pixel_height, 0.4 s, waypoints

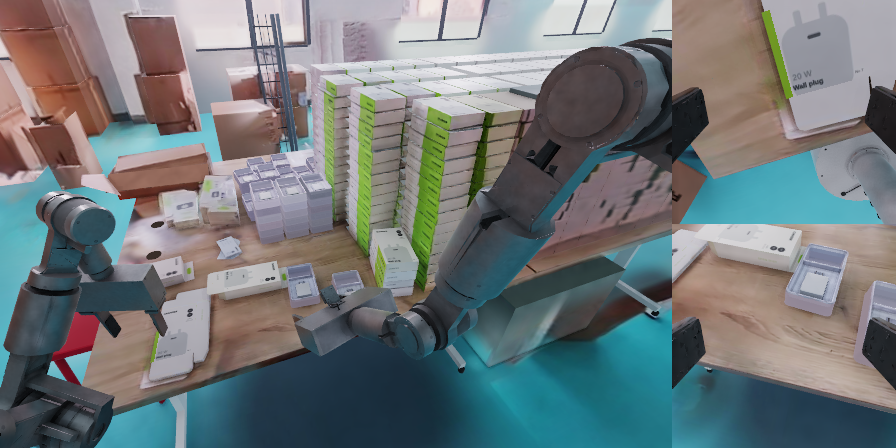R -41 544 465, -44 61 66, 83 0 56, 94. L -428 578 441, 1 100 5, 100 -1 2, 94. Base. Camera 680, 0 57 82, 100 0 0

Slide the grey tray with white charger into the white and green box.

R318309136500500500499 L139329101500500500500 B511517482
